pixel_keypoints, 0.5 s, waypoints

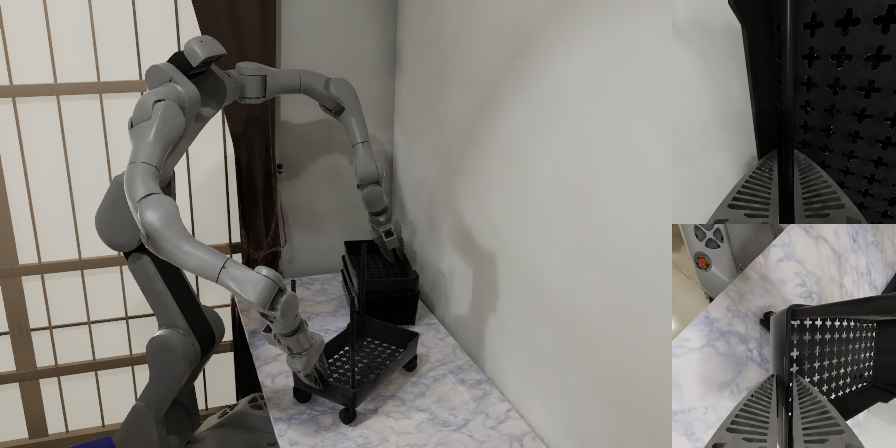R -39 394 1717, 28 67 69, 49 -72 49, 18. L 210 120 2347, 31 68 66, -92 39 3, 17. Camera 1061, 0 -94 -34

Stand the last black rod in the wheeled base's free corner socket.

R470695500482740501487726499 L552520501554559501567551501
